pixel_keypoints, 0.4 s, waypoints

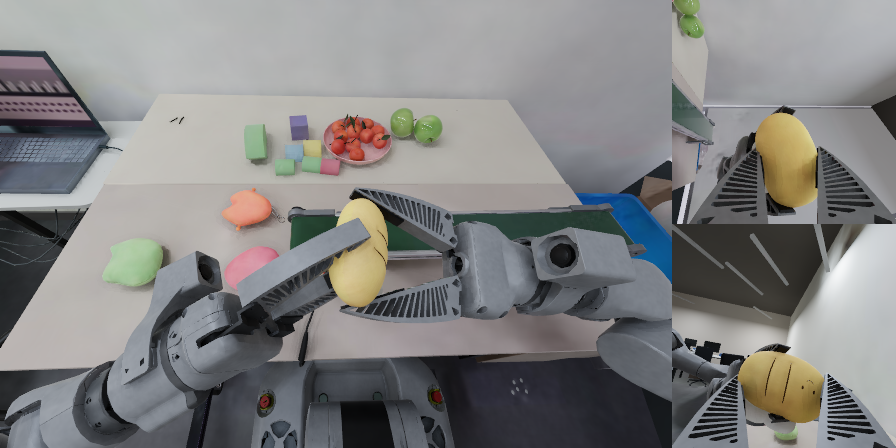R 22 23 246, -96 -18 -20, 9 -92 37, 104. L 22 27 238, 86 -51 -1, -26 -43 -86, 70. Camera 488, 3 -55 -84

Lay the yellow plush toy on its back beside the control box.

R630563506521630513528458501 L413640505504502416531572562
